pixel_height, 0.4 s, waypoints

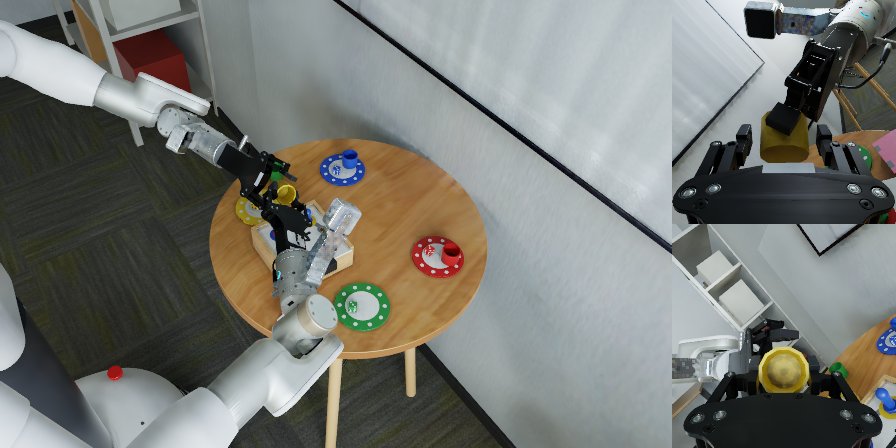R -75 692 667, -16 -3 99, 76 64 15, 37. L -84 694 683, 77 1 -64, -48 68 -56, 52. Camera 911, 2 75 66, 100 -2 0

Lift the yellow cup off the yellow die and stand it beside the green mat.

R284195219500500500487 L260177218500500500501
